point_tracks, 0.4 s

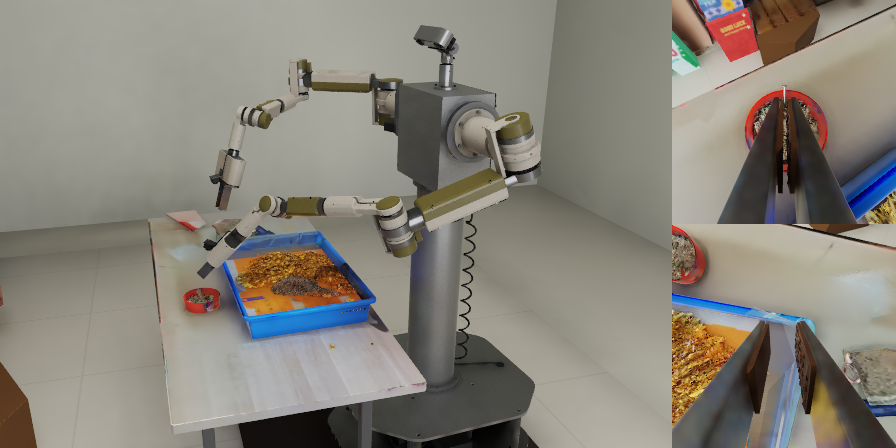R -368 -62 2113, -25 94 21, -47 -31 82, 18. L -382 140 1891, -65 64 39, 23 -33 92, 1. Camera 890, 0 -94 -34
0: (229.8, 168.9, 2.087)
1: (223.7, 206.5, 2.097)
2: (219.8, 203.1, 2.128)
10: (228.2, 246.2, 1.844)
11: (205.1, 271.0, 1.901)
12: (202.1, 273.9, 1.881)

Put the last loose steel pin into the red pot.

0: (229.8, 168.9, 2.087)
1: (223.7, 206.5, 2.097)
2: (219.8, 203.0, 2.129)
10: (227.0, 268.0, 1.871)
11: (204.6, 291.9, 1.928)
12: (201.7, 294.9, 1.910)
